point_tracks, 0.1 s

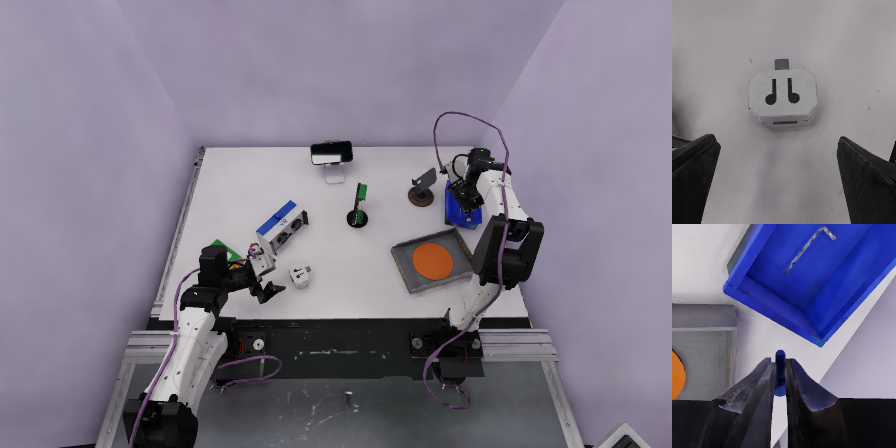R 416 -45 1004, 13 21 97, 87 -50 -1, 6. L -166 142 896, 82 -15 55, 42 82 -39, 79. Camera 951, 0 -52 -85
0: (478.5, 199.0, 0.888)
1: (463.5, 212.0, 1.004)
2: (470.6, 208.0, 1.004)
10: (235.3, 285.1, 0.830)
11: (283.6, 289.9, 0.876)
12: (271.5, 259.0, 0.915)

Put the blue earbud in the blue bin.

0: (484.4, 192.5, 0.896)
1: (464.4, 205.5, 1.012)
2: (469.9, 203.2, 1.013)
10: (235.3, 285.1, 0.830)
11: (283.7, 290.0, 0.876)
12: (271.5, 258.9, 0.916)
